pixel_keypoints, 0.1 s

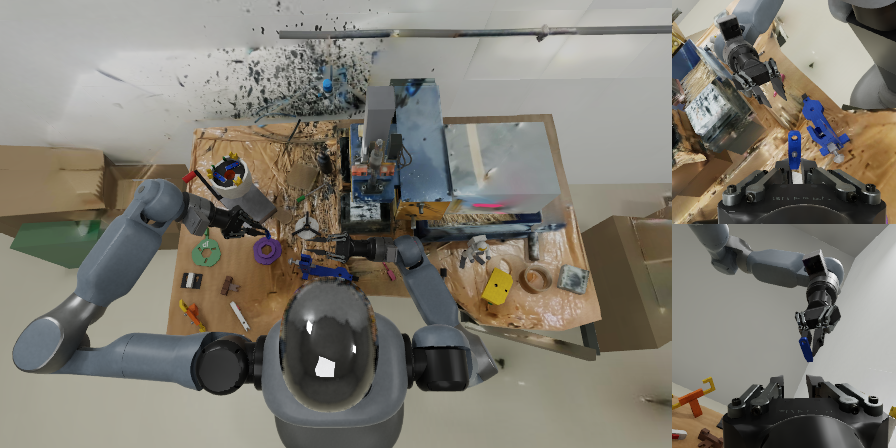R -78 61 1093, -99 -7 -14, 8 -99 -8, 24. L -203 21 1064, 66 25 71, -52 83 19, 13. Camera 1283, -1 -36 -93

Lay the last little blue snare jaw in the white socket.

R514535500473545500474518500 L389488493423510497426502500
